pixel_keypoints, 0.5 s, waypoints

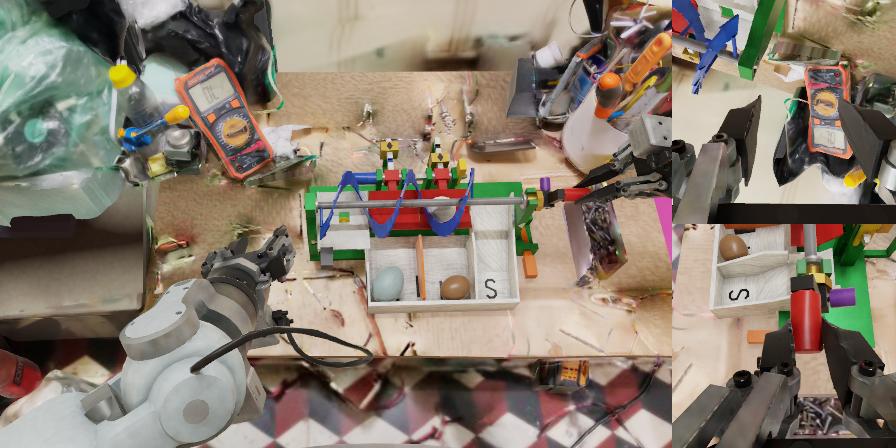R 324 -40 775, -64 35 69, -2 -90 43, 17. L -89 14 729, 10 -38 92, -95 22 20, 48. Camera 844, -1 -44 -90

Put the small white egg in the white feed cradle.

R824449535736510537733491527 L405584500402526500457506499
